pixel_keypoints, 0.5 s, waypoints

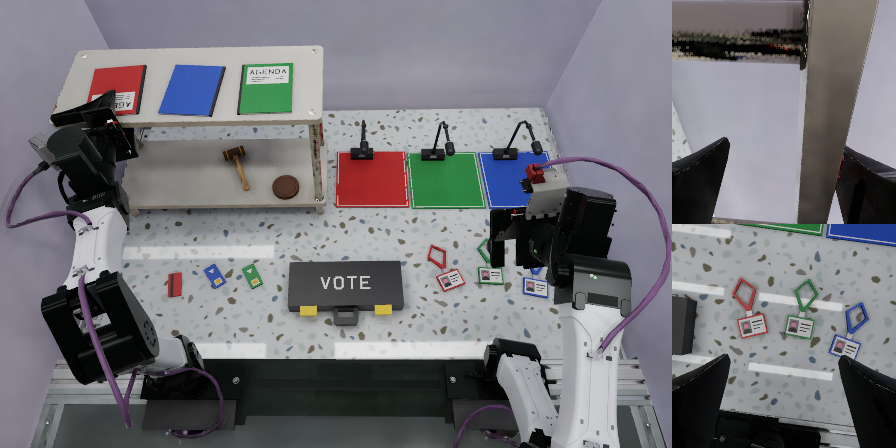R 322 32 810, -8 -30 95, 99 -13 4, 87. L -422 -217 874, -27 -79 56, -3 -57 -82, 81. Camera 964, -2 -49 -87

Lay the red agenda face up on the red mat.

R713565500 L288404508277311513299367506
